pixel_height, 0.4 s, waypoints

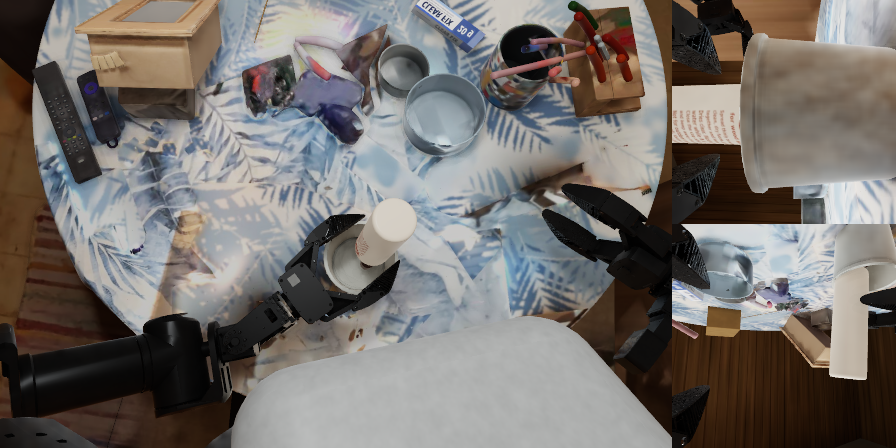R 287 677 159, -76 18 63, -12 -98 13, 92. L 68 750 114, 80 6 60, -60 -1 80, 79. Camera 896, 0 98 18, 100 0 0

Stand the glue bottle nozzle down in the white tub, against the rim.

R548197219500500500499 L349261171500500500513
